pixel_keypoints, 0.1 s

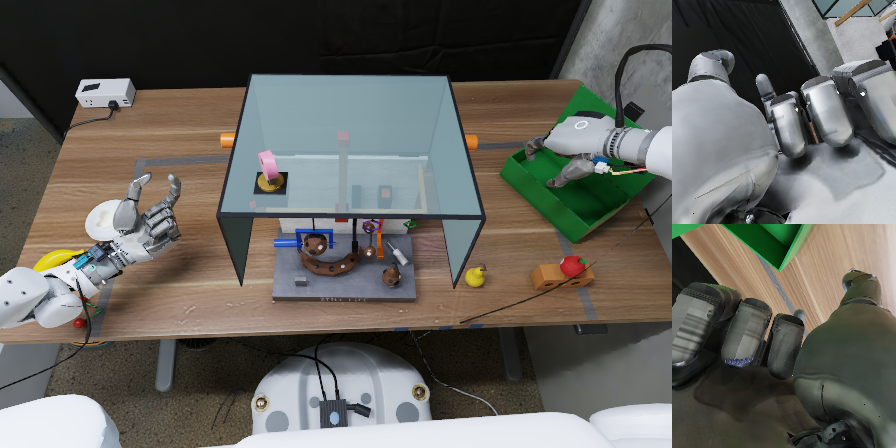R 422 -111 859, 16 31 94, 40 85 -35, 54, tips -68 -134 231, -66 -198 231, -28 -145 132, -7 -147 129, 13 -153 122. L -323 -85 780, 45 -71 -54, 79 3 61, 30, tips -67 148 218, -68 187 219, -33 152 123, -12 153 120, 8 160 113. Camera 868, 0 -51 -86

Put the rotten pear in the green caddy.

R719387501684409502705457499t500500500i500500500 L312500500341433502309429498t500501500i500499500r500500500
